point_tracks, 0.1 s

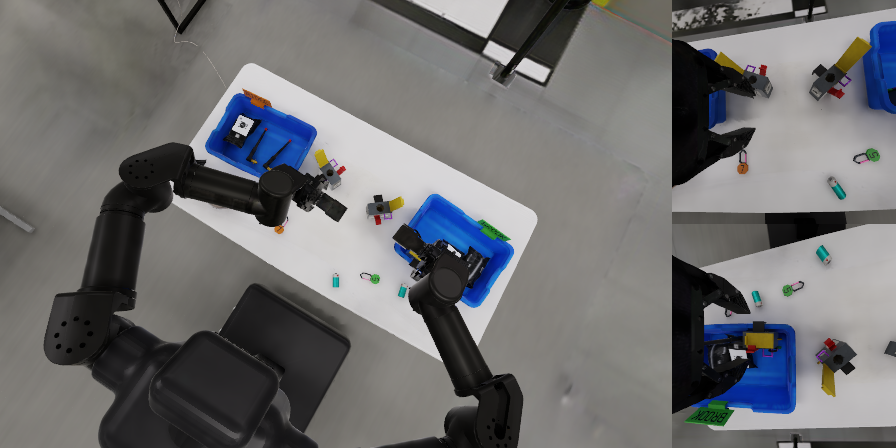R 265 108 1017, 8 8 99, 60 -80 1, 84. L -59 -86 1061, 13 4 99, -57 82 4, 62. Camera 1152, 0 -17 -98
0: (433.2, 261.7, 0.898)
1: (414.6, 274.3, 1.017)
2: (435.4, 246.4, 1.018)
10: (308.9, 191.1, 0.942)
11: (309.6, 207.1, 1.062)
12: (324.6, 185.6, 1.059)

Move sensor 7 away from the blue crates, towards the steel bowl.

0: (433.2, 261.7, 0.898)
1: (414.6, 274.4, 1.017)
2: (435.5, 246.4, 1.018)
10: (321.3, 186.2, 0.947)
11: (315.2, 200.2, 1.068)
12: (332.6, 180.7, 1.066)
